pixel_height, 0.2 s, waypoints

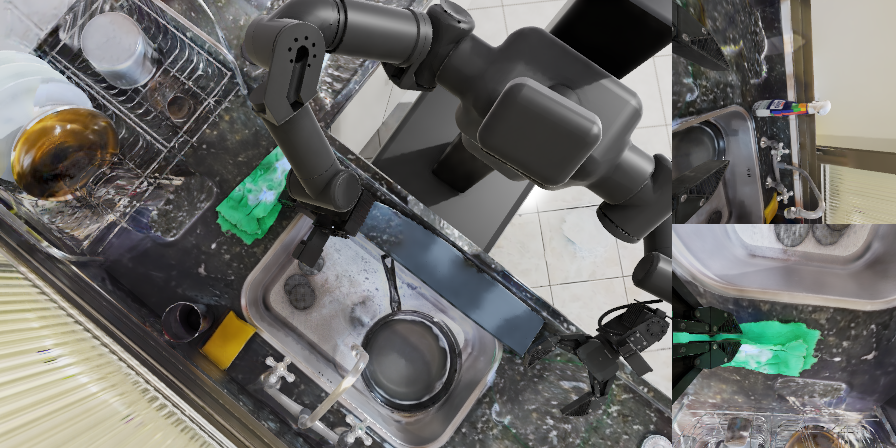R -120 1095 201, -59 77 23, -66 -63 41, 9. L 393 980 -210, -77 25 -59, -61 0 80, 108. Camera 1141, 0 99 13, 100 0 0

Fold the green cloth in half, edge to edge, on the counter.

R285201041501499500491
